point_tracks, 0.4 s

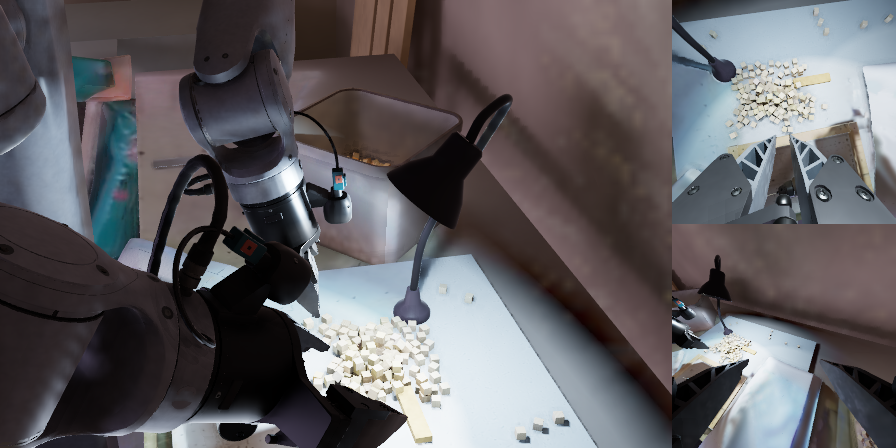R 12 102 547, 66 24 71, 59 43 -69, 82. L -29 92 922, 28 84 47, 2 48 -88, 15. Camera 655, 0 -86 -51
0: (213.1, 358.3, 0.462)
1: (309.6, 339.5, 0.582)
2: (403.6, 426.9, 0.512)
10: (275.5, 216.1, 0.866)
11: (309.5, 316.9, 0.907)
12: (309.7, 299.0, 0.937)

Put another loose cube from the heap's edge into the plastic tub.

10: (291.7, 302.8, 0.838)
11: (328.4, 398.6, 0.885)
12: (326.2, 376.8, 0.914)
